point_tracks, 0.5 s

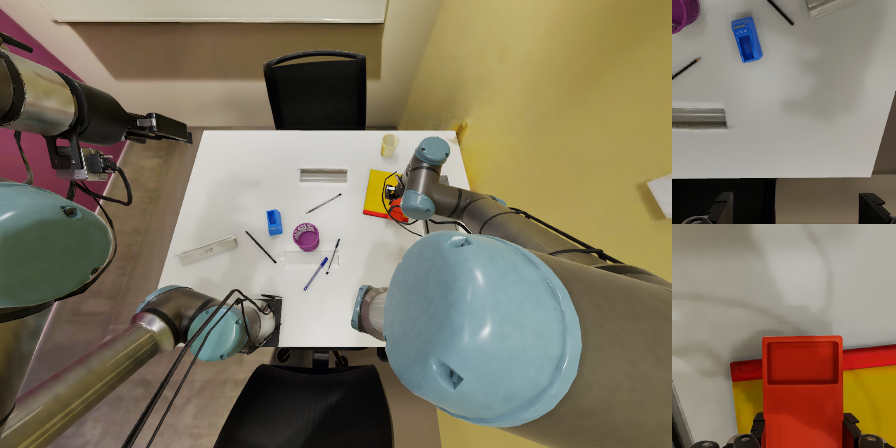R 237 -77 785, 1 32 95, -95 -28 11, 53. L -335 -170 409, 1 -17 99, -100 -1 1, 88. Camera 764, 0 -35 -94
0: (408.4, 188.7, 0.671)
1: (407.7, 206.4, 0.781)
2: (388.8, 201.2, 0.789)
10: (98.6, 118.0, 0.291)
11: (140.9, 138.1, 0.410)
12: (194.6, 138.8, 0.409)

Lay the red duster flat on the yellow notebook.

0: (399.4, 172.0, 0.703)
1: (394.9, 190.3, 0.815)
2: (386.6, 188.8, 0.817)
